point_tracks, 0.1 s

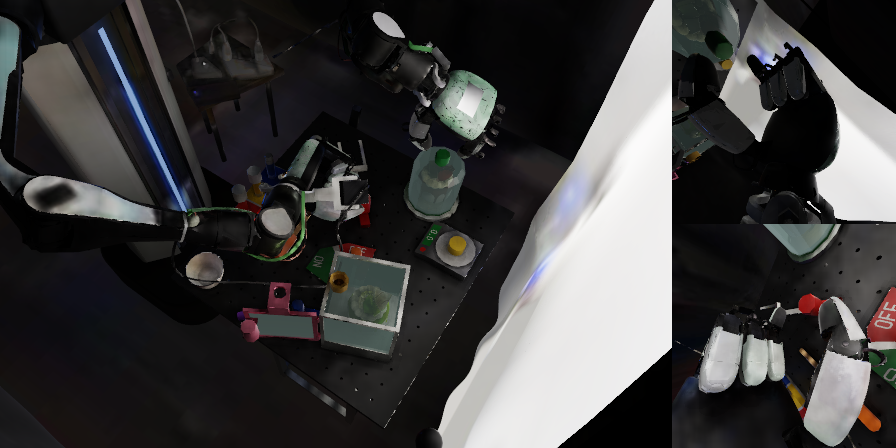R 33 -59 983, 47 37 80, 10 88 -47, 47, tips 41 110 69, 45 37 76, 24 75 5, 38 75 -8, 53 71 -22. L 189 -132 926, -9 69 72, 94 29 -17, 45, tips 20 -108 77, 22 -38 79, 16 -73 12, 32 -74 0, 49 -73 -10. Camera 902, 0 -50 -87
0: (322.5, 161.2, 0.887)
1: (352.1, 176.6, 0.999)
2: (356.4, 207.6, 0.968)
3: (0.041, 0.110, 0.069)
4: (0.045, 0.037, 0.076)
5: (0.024, 0.075, 0.005)
6: (0.038, 0.075, -0.008)
7: (0.053, 0.071, -0.022)
10: (463.6, 86.4, 0.839)
11: (464.0, 152.3, 0.920)
12: (427.4, 142.3, 0.931)
13: (0.020, -0.108, 0.077)
14: (0.022, -0.038, 0.079)
15: (0.016, -0.073, 0.012)
16: (0.032, -0.074, 0.000)
17: (0.049, -0.073, -0.010)

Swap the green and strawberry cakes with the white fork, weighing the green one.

0: (326.6, 161.8, 0.896)
1: (355.5, 175.1, 1.009)
2: (361.7, 208.3, 0.975)
3: (0.041, 0.109, 0.069)
10: (463.6, 86.3, 0.839)
11: (465.8, 152.7, 0.920)
12: (425.7, 141.7, 0.931)
